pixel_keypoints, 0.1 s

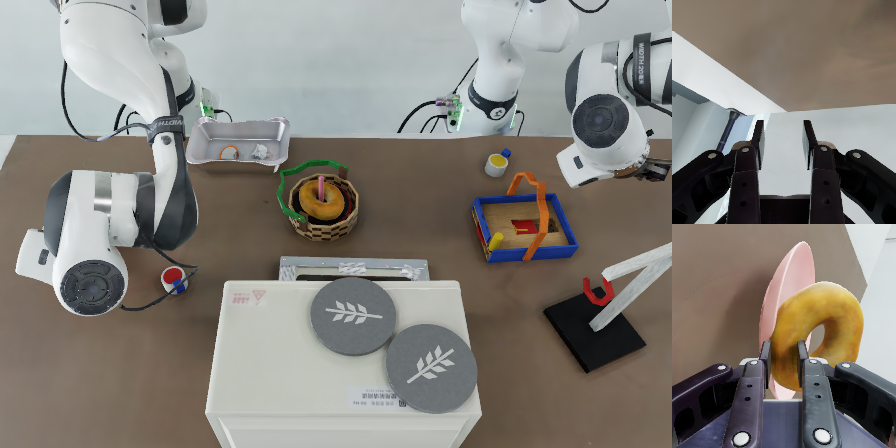R -439 40 917, -45 -9 89, -40 -87 -29, 23. L 552 -100 978, 57 11 81, -74 -36 57, 34. Camera 887, 3 -59 -80

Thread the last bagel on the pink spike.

R237580488246565489240550497 L784400500779415498806426502
